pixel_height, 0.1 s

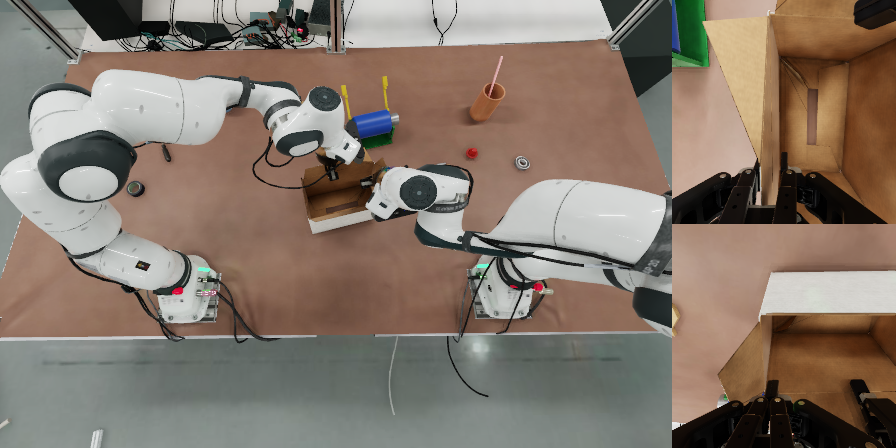R 110 851 418, -12 86 50, -97 1 -24, 1. L -32 895 456, 1 100 0, 24 0 -97, 21. Camera 1051, -1 95 30, 100 1 0

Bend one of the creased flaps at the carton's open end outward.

R373179176498500501501 L329173154499500501501
